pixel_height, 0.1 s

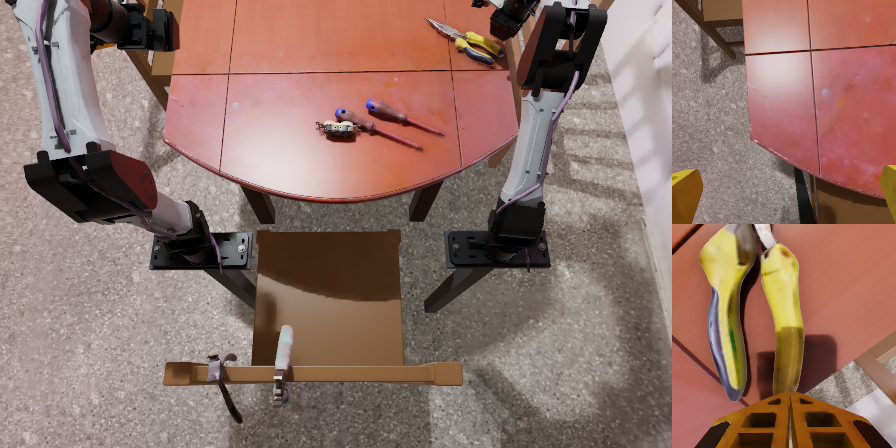R 368 802 765, -5 99 13, 60 -8 79, 0. L -340 565 538, 2 89 46, 100 0 -3, 94. Camera 866, -2 94 34, 100 2 0

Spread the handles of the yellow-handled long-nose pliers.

R501037063496498501500 L140040301
